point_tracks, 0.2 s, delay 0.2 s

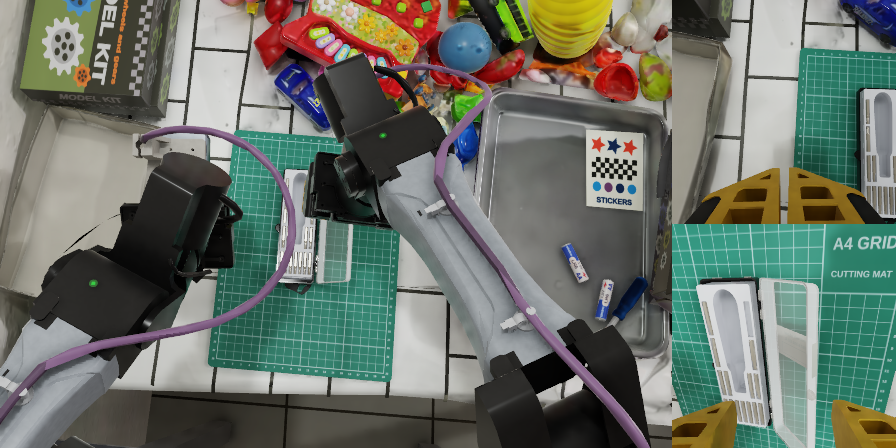R 9 -23 791, -21 16 97, 97 13 19, 45. L -150 -18 734, -1 -36 93, 100 0 1, 0. Camera 849, 0 -22 -98
0: (371.2, 181.2, 0.675)
1: (316.0, 200.2, 0.784)
2: (371.6, 208.1, 0.797)
10: (169.5, 251.7, 0.622)
11: (203.5, 206.7, 0.734)
12: (184.5, 206.7, 0.734)

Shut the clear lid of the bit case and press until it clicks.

0: (398.5, 173.8, 0.698)
1: (326.3, 194.0, 0.796)
2: (378.2, 203.0, 0.819)
10: (226.2, 282.2, 0.646)
11: (243.3, 225.4, 0.754)
12: (224.9, 227.2, 0.753)
